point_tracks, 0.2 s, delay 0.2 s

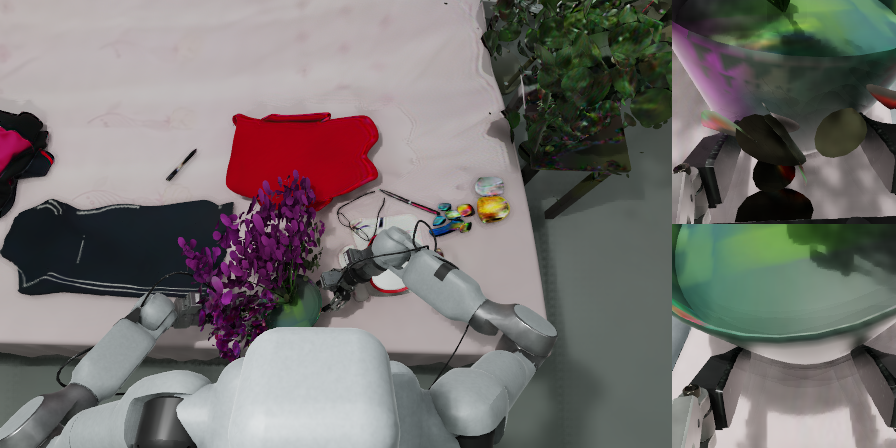R -51 213 1306, -62 51 60, -26 -85 46, 66. L -193 245 1297, 82 10 56, 19 88 -44, 67. Camera 1354, 2 -33 -94
0: (344.7, 281.7, 1.234)
1: (321.5, 315.2, 1.286)
2: (314.0, 286.5, 1.326)
10: (224.8, 312.7, 1.230)
11: (268.3, 328.1, 1.278)
12: (264.4, 297.7, 1.316)

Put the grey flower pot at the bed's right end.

0: (341.1, 281.5, 1.195)
1: (318.1, 315.5, 1.251)
2: (311.4, 285.9, 1.291)
10: (224.3, 307.4, 1.201)
11: (268.4, 324.6, 1.246)
12: (265.9, 293.5, 1.284)
